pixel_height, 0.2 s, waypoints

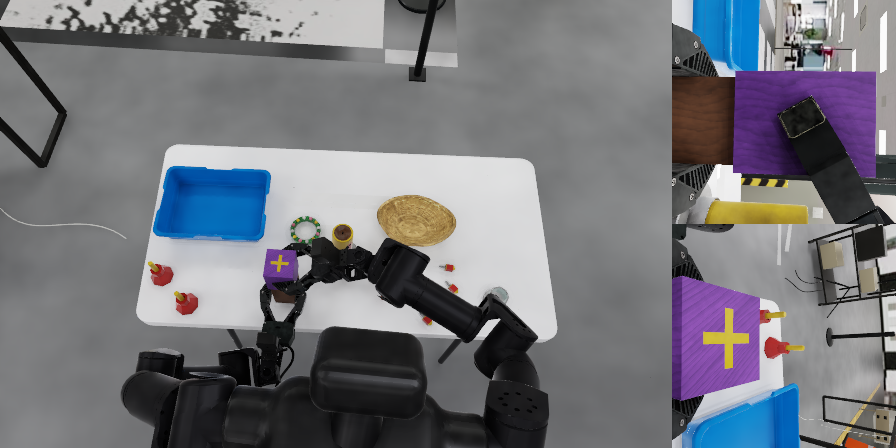R -134 1119 413, -86 50 6, 7 0 100, 73. L -123 1204 417, 7 -2 100, 100 -1 -7, 65. Camera 1298, 1 90 44, 100 -1 0

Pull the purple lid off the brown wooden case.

R277270187500499501486 L285281091499500500486
